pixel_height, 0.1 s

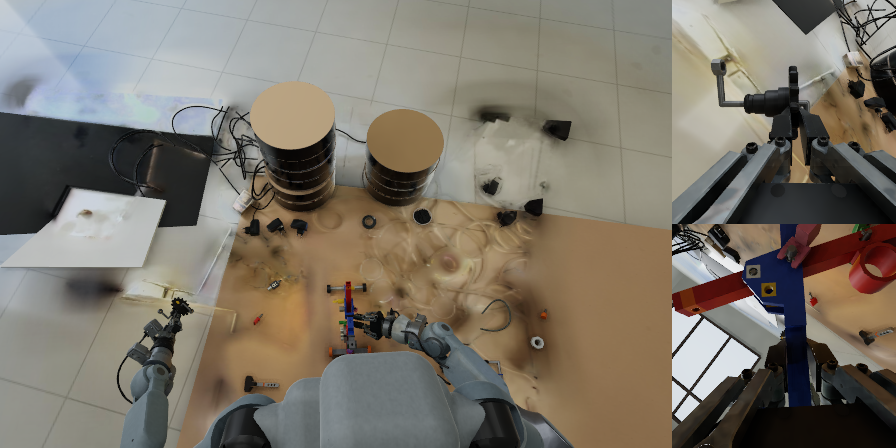R 40 1295 217, -88 40 26, 4 60 -80, 18. L -558 1347 251, -9 61 79, 72 -51 47, 8. Camera 1517, 0 92 40, 100 0 0

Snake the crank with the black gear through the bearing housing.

R350319222500500500482 L183312175507518504492
